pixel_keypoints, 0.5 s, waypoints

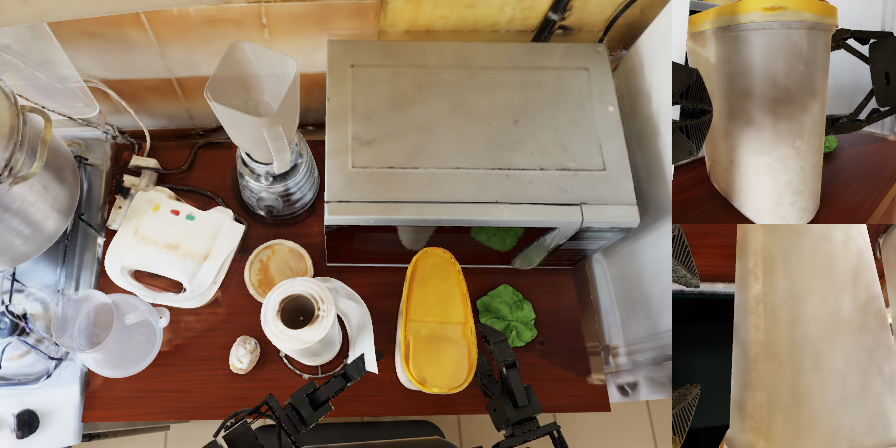R 238 179 946, -31 -81 50, 2 -53 -85, 78. L 67 220 923, 78 -47 41, -19 45 87, 0. Camera 1084, 0 -33 -94

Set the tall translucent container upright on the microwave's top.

R648756500612670498623640502 L502745516
